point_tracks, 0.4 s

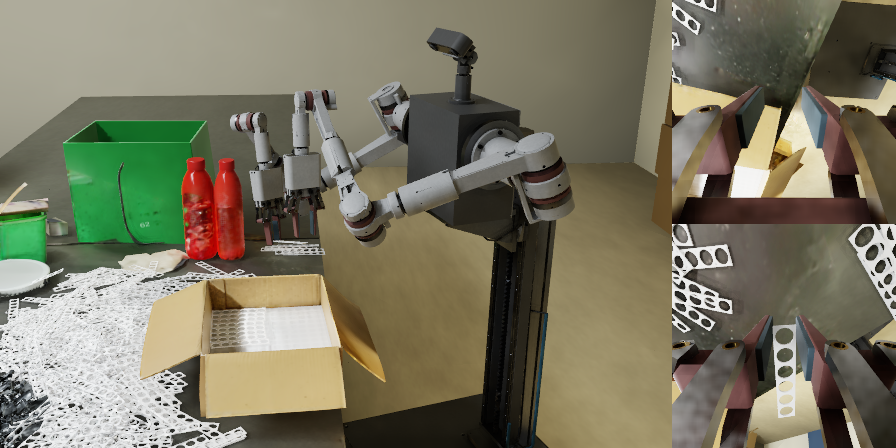R -169 38 2078, 10 98 17, 69 -19 70, 21. L -76 15 1890, 3 97 24, 92 -12 38, 35. Camera 839, 0 -94 -34
0: (268.5, 194.4, 2.058)
1: (268.1, 239.7, 2.064)
2: (279.2, 236.6, 2.092)
10: (303.2, 182.5, 1.861)
11: (315.4, 228.9, 1.900)
12: (294.7, 231.7, 1.880)

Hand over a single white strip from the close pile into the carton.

0: (277.0, 193.3, 1.983)
1: (279.3, 239.8, 1.995)
2: (292.2, 236.3, 2.011)
10: (303.2, 182.5, 1.861)
11: (315.4, 228.9, 1.901)
12: (294.7, 231.7, 1.880)
